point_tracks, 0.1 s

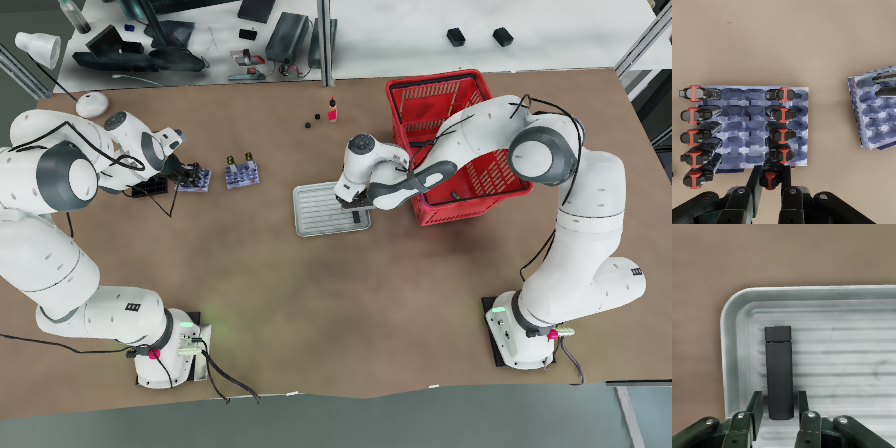R 64 -68 1286, -2 41 91, -99 13 -8, 34. L -511 -150 1277, 19 34 92, 98 -5 -18, 20. Camera 1166, -1 -41 -91
0: (356.7, 187.3, 1.177)
1: (361.7, 203.6, 1.289)
2: (346.6, 205.5, 1.284)
10: (167.8, 163.9, 1.166)
11: (194.0, 180.4, 1.273)
12: (183.7, 181.3, 1.280)

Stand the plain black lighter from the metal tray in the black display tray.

0: (356.7, 187.3, 1.177)
1: (361.8, 203.5, 1.289)
2: (346.5, 205.4, 1.284)
10: (167.2, 163.8, 1.163)
11: (191.0, 180.5, 1.272)
12: (185.7, 180.9, 1.275)
